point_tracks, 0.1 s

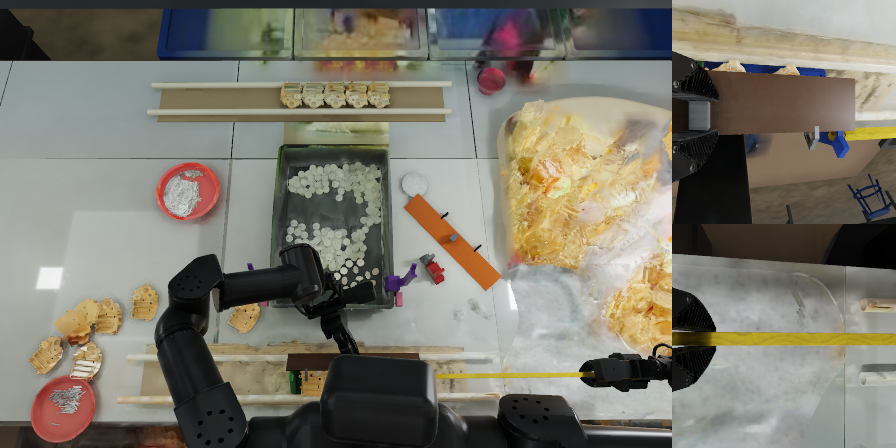R 655 394 1240, -26 34 90, -1 -94 35, 12. L 48 352 1244, 40 83 39, 0 42 -91, 26. Camera 1389, 0 -35 -94
0: (623.5, 371.9, 1.132)
1: (587.8, 381.2, 1.234)
2: (585.4, 368.3, 1.246)
10: (336.0, 323.9, 1.197)
11: (354.4, 364.2, 1.223)
12: (353.8, 352.3, 1.265)

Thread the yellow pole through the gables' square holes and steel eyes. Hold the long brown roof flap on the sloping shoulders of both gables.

0: (623.3, 370.9, 1.131)
1: (587.1, 377.6, 1.236)
2: (585.6, 369.6, 1.243)
10: (336.0, 324.0, 1.197)
11: (354.3, 360.8, 1.235)
12: (354.0, 355.7, 1.253)
